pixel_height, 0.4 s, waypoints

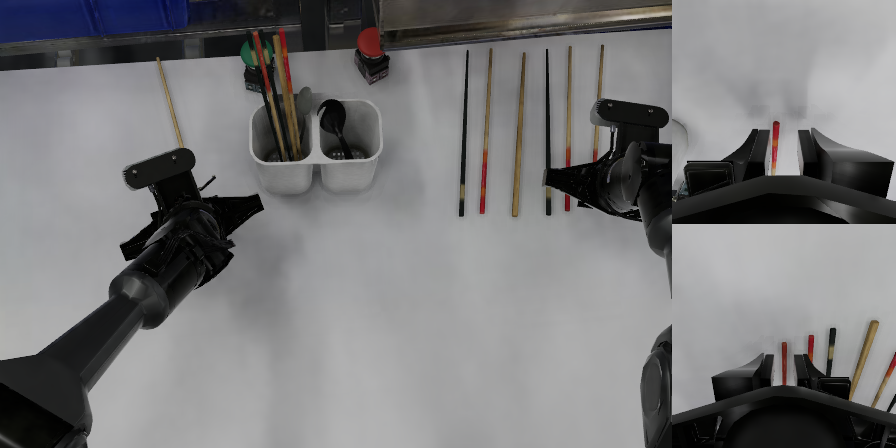R 320 984 361, 4 96 26, -99 -1 16, 20. L -171 986 331, -15 88 44, -93 2 -36, 21. Camera 1019, 0 95 31, 100 0 0

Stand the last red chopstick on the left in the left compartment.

R600193035500500500499 L196206039507509505501
